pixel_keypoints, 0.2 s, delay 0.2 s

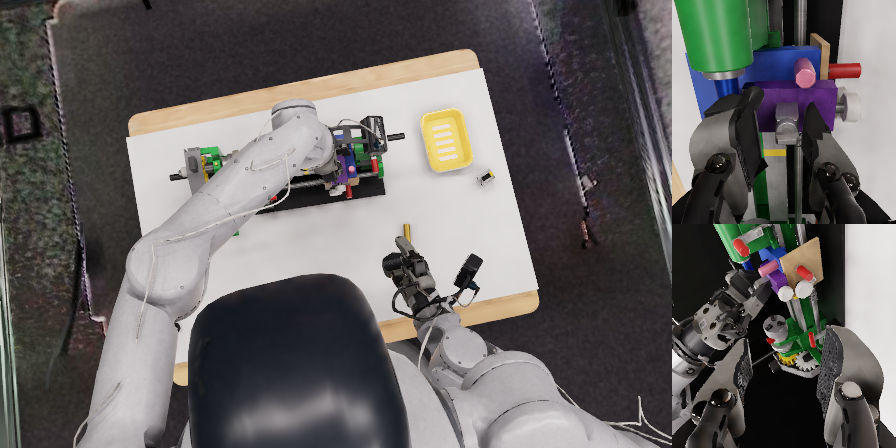R 116 46 1215, -34 -75 56, -14 63 76, 45. L 2 -119 1272, 27 9 96, 15 98 -14, 22. Camera 1361, 0 -15 -99

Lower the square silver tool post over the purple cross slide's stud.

R604612511580517500573546507 L482391496501423497498396496
